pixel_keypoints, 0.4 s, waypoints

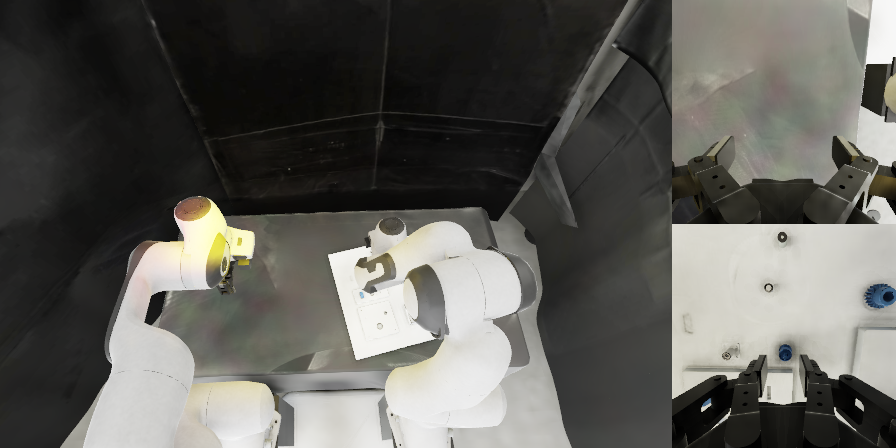R 157 181 1267, 2 54 84, 97 -23 12, 30. L -278 137 991, 0 51 86, 3 86 -51, 85. Camera 1222, -2 -52 -85

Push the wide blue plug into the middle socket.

R547554510539579510550575509
